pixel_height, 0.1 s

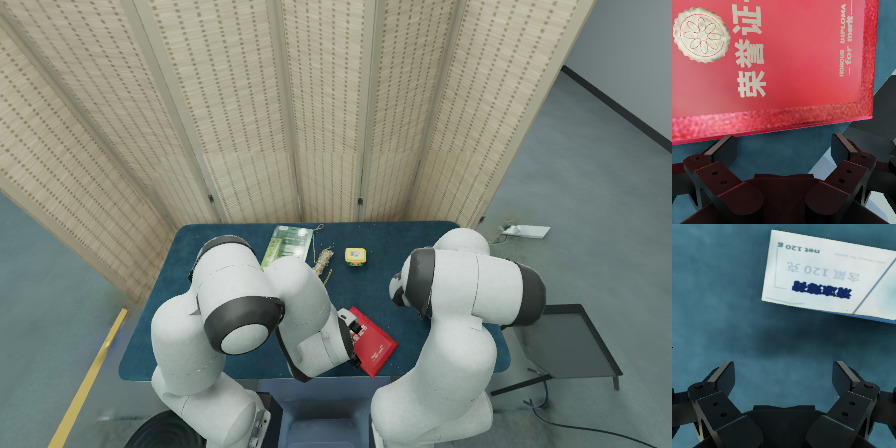R 333 1029 497, 11 99 2, 16 0 -99, 85. L 43 1058 297, 29 95 -15, 68 -31 -66, 85. Camera 1077, 0 76 65, 100 0 0

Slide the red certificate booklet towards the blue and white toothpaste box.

R421301049500500500499 L349353013496503499501
